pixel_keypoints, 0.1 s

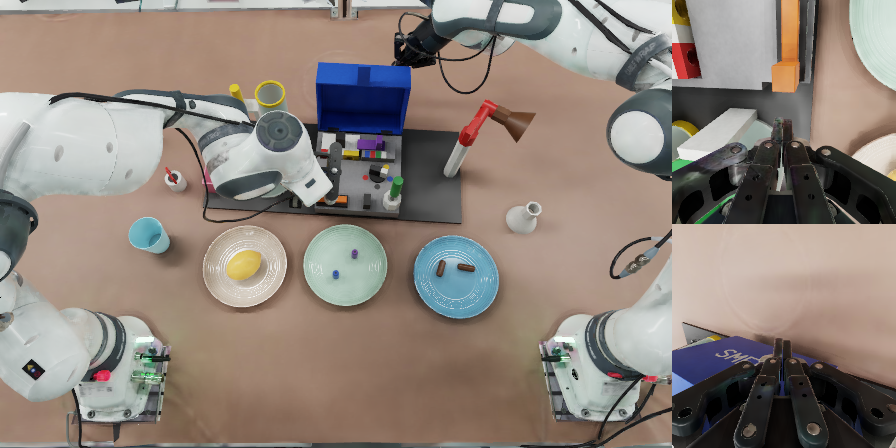R 152 -394 1092, -52 26 81, 85 24 47, 0. L -81 -82 1013, 2 17 99, -8 98 -16, 0. Camera 1034, -1 -34 -94

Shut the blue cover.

R593223500556263499564270502 L462430514467455513468442513
